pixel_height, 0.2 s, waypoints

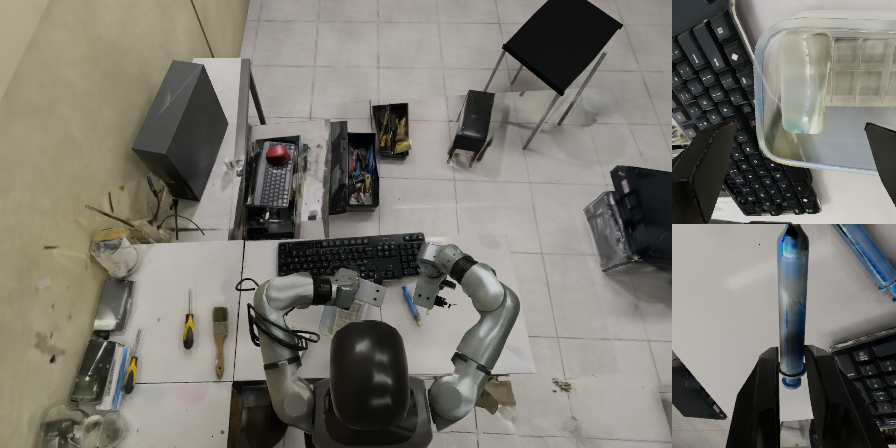R 243 987 262, 28 95 -13, -85 30 43, 13. L 14 994 255, 5 99 15, -32 16 -93, 76. Camera 1096, -2 91 40, 100 2 0

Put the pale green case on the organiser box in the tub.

R438285110500500500487 L349288117497518500501
